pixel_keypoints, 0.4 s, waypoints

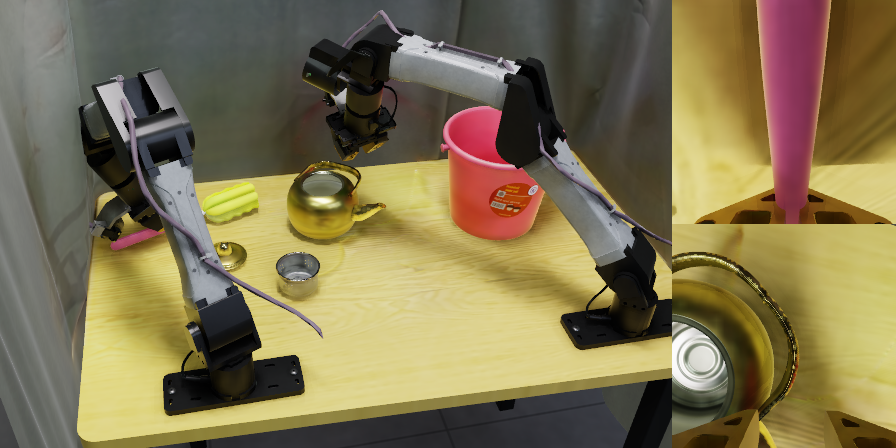R 38 -131 1320, -4 47 88, 90 -36 23, 25. L -310 -2 1357, 38 60 71, -49 -52 70, 1. Camera 852, 0 -79 -61

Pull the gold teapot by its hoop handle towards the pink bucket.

R524333506510399506531388505 L293436500330495499333502501
